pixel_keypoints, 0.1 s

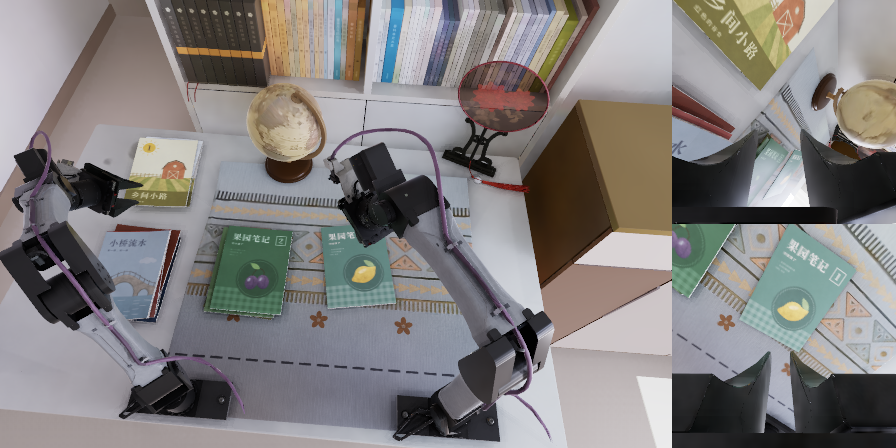R 54 21 833, -30 10 95, 80 -51 31, 18. L -482 -74 987, 26 -23 94, 37 -87 -32, 42. Camera 966, 2 -50 -87

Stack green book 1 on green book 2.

R543511527510534518526513524 L271467491314434491306473493
